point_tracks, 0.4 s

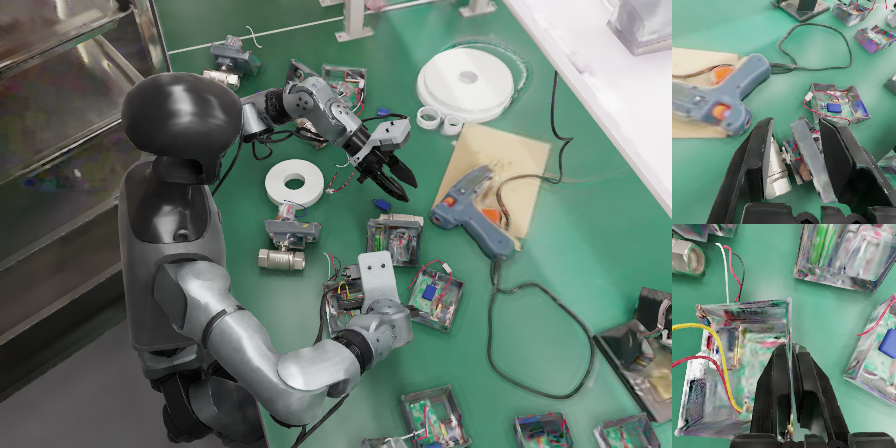R 57 121 1041, -10 -12 99, 99 -10 9, 2. L 120 -56 1073, 73 67 14, -45 62 -65, 34. Camera 972, 0 -58 -82
0: (384.4, 317.8, 0.923)
1: (364.5, 299.0, 1.040)
2: (377.8, 297.4, 1.042)
10: (355.7, 141.1, 1.057)
11: (401.5, 199.9, 1.056)
12: (413.6, 181.1, 1.091)

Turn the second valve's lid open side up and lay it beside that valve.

0: (384.4, 317.8, 0.923)
1: (365.1, 298.9, 1.040)
2: (377.2, 297.5, 1.042)
10: (355.6, 133.9, 1.074)
11: (395.5, 195.0, 1.085)
12: (408.5, 176.0, 1.117)
